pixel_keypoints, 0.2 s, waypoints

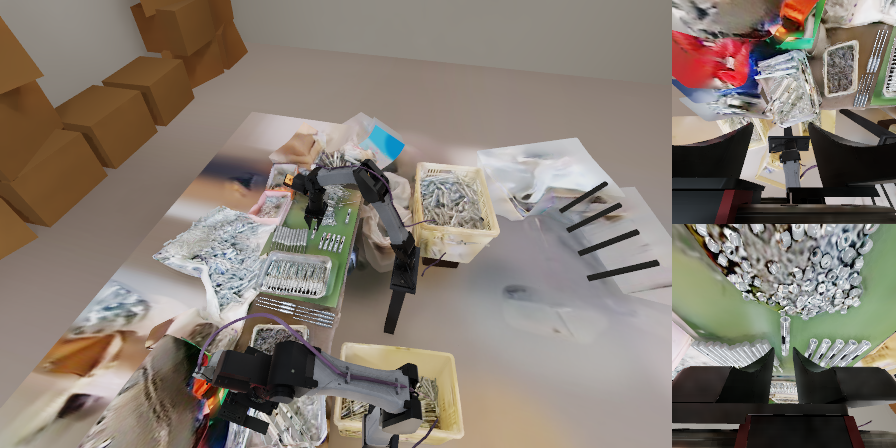R -94 13 1424, -3 68 74, 97 20 -13, 29. L -160 381 726, -45 50 74, 25 -72 65, 87. Camera 1091, 0 -68 -73

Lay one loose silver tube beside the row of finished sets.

R478482514473510512486513509 L445750500
